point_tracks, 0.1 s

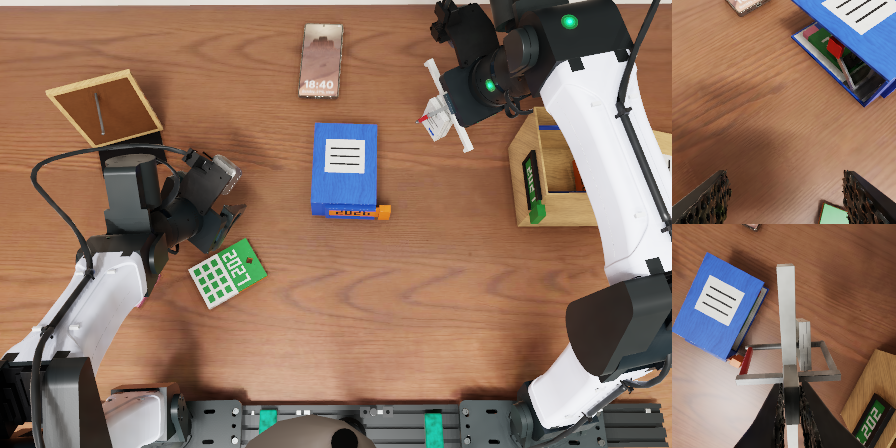R 156 -160 729, -22 2 97, 87 -44 21, 8. L -167 -38 837, 45 -32 84, 77 61 -18, 58. Camera 883, 0 -34 -94
0: (503.2, 76.1, 0.612)
1: (447.0, 105.6, 0.726)
2: (464.7, 97.2, 0.732)
10: (168.1, 224.4, 0.737)
11: (243.2, 214.5, 0.830)
12: (205.0, 183.2, 0.844)

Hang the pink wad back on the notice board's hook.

0: (539.8, 66.4, 0.589)
1: (483.9, 91.7, 0.706)
2: (497.9, 86.5, 0.708)
10: (156.6, 223.0, 0.725)
11: (230.2, 215.4, 0.825)
12: (190.9, 183.1, 0.835)
